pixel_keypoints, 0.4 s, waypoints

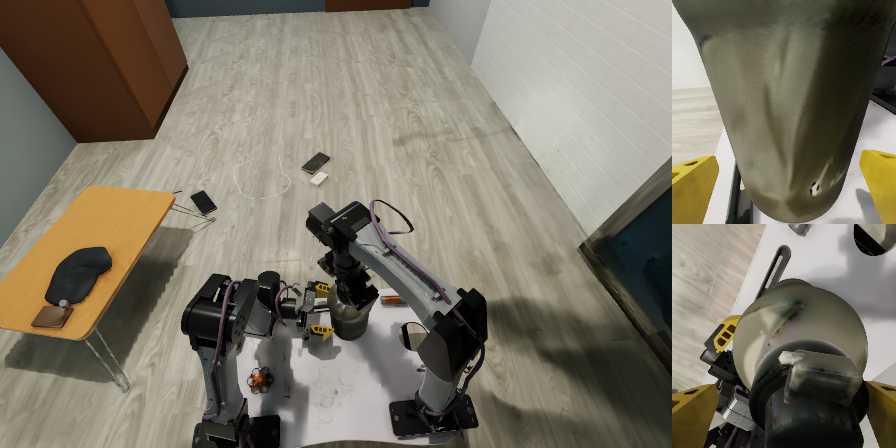R 26 150 737, 2 62 78, 61 61 -50, 94. L -13 237 847, 100 7 -1, -6 77 -63, 94. Camera 881, -2 -62 -78

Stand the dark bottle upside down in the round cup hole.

R512557498496571501529626494 L451628500494664498497604500
